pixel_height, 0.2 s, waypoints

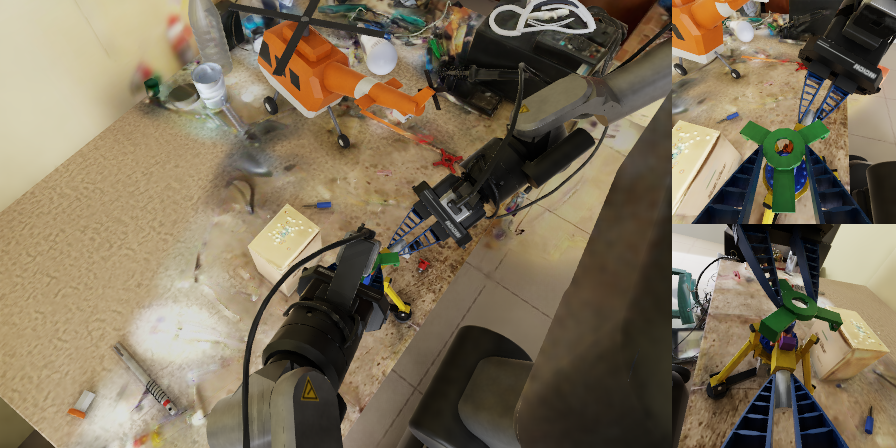R 101 615 294, -76 46 -46, -63 -31 71, 14. L 40 567 240, 35 51 79, 91 0 -41, 39. Camera 733, 0 88 48, 100 0 0

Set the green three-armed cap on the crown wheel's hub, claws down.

R397248118500500500486 L363268165500500500461
